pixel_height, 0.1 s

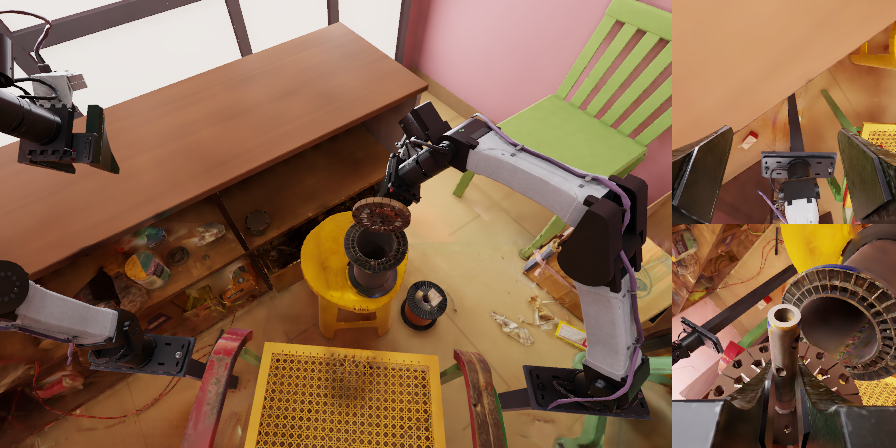R 78 590 425, -56 82 14, 80 58 -14, 14. L -477 419 408, 5 89 45, 100 -2 -7, 87. Camera 883, -3 84 54, 100 4 0

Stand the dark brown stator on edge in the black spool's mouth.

R377214272489500501486 L091166464
